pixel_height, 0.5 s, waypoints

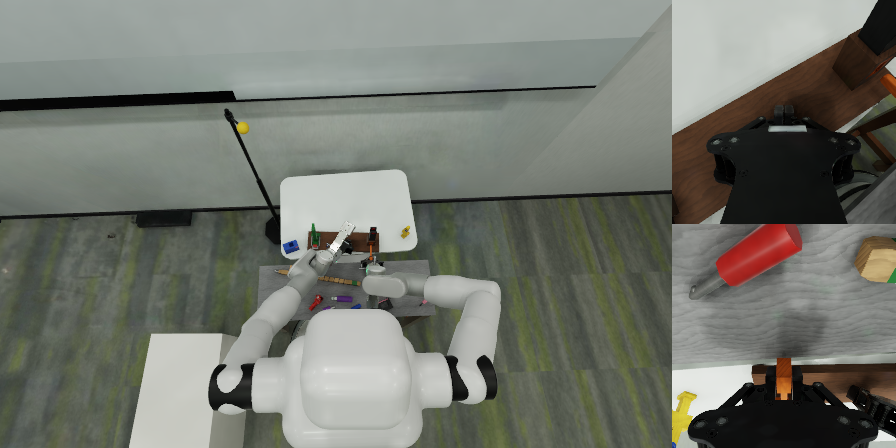R 117 1311 374, 1 87 50, -100 -1 5, 12. L 27 1344 468, 38 73 57, 82 1 -57, 1. Camera 1368, -2 93 38, 100 2 0

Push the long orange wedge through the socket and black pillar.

R372259057500500499488 L346245012497500502501
